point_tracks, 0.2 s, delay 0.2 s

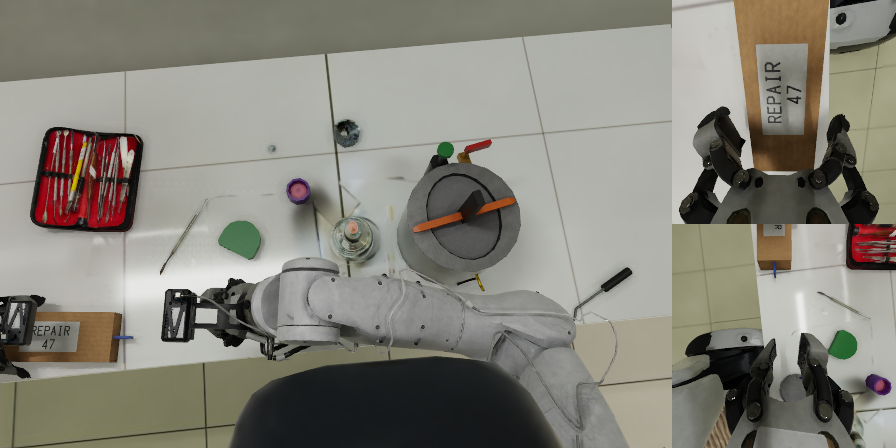R -193 142 841, -67 18 72, 0 -97 25, 31. L -530 198 944, 47 23 85, 0 97 -26, 116. Camera 993, 0 -26 -97
0: (255.9, 309.2, 0.755)
1: (212.0, 331.1, 0.835)
2: (214.0, 298.3, 0.848)
10: (-38.3, 332.8, 0.842)
11: (28.9, 376.5, 0.927)
12: (40.0, 297.8, 0.962)

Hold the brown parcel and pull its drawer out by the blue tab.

0: (255.8, 309.1, 0.755)
1: (212.0, 330.9, 0.835)
2: (214.0, 298.4, 0.847)
10: (-36.8, 332.7, 0.848)
11: (29.6, 373.8, 0.934)
12: (40.5, 300.6, 0.967)
